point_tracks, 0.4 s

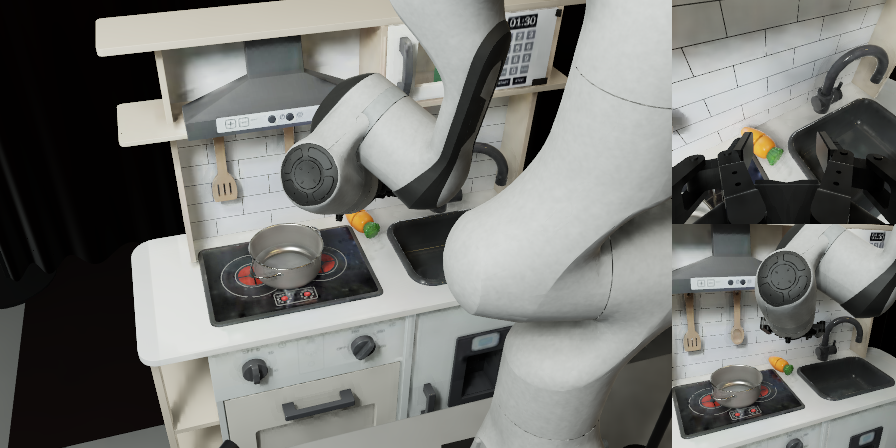R 54 -60 1062, 26 -2 97, 96 14 -25, 54. Camera 738, -1 -80 -60
0: (352.6, 182.7, 0.946)
1: (347.5, 182.7, 1.071)
2: (393.7, 188.8, 1.052)

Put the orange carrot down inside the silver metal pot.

0: (362.0, 195.5, 0.979)
1: (341.6, 197.2, 1.102)
2: (387.4, 198.5, 1.097)
